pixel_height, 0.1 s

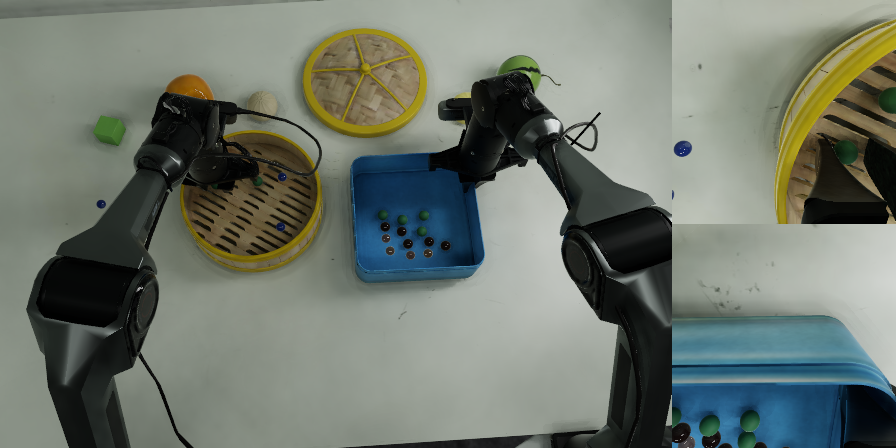R 205 830 381, 1 100 -8, 100 -1 5, 3. L -197 813 375, -6 100 7, 99 7 -12, 28. Camera 855, -1 94 35, 100 1 0

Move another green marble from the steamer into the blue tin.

R468183026500500500497 L216183042500500500495
